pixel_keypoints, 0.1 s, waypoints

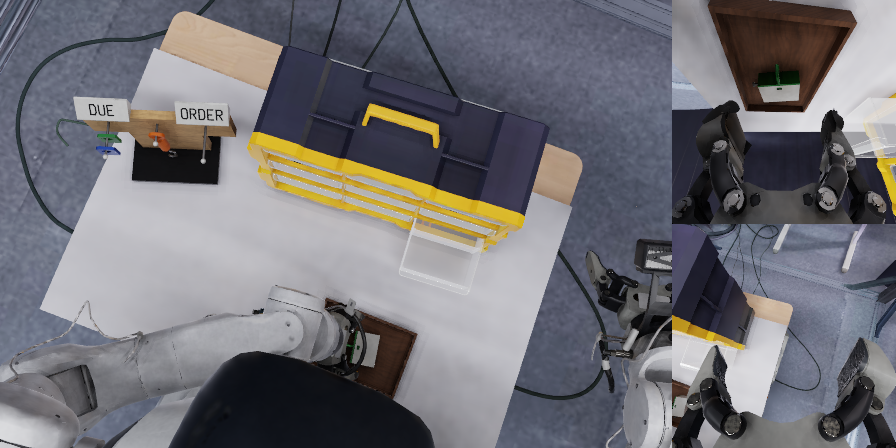R 399 42 1061, 7 -73 68, 100 8 -1, 120. L 23 191 1282, 34 21 92, 25 -96 13, 80. Camera 1376, 0 -15 -99

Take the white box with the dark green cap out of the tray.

L488668501521636501506722501
